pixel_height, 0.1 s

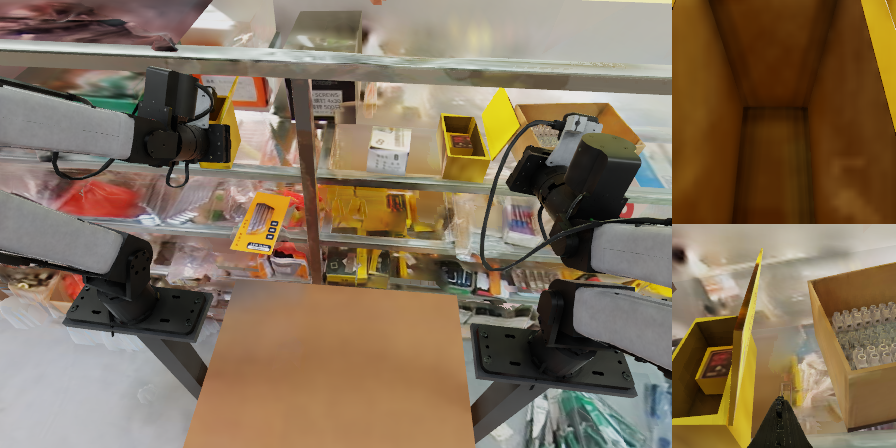R 327 406 509, 4 21 98, 98 19 -8, 0. L -240 452 596, 4 62 79, 100 0 -5, 61. Camera 851, 0 76 65, 100 0 0

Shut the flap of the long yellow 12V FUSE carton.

R529147452503500500500 L208155394497498502494
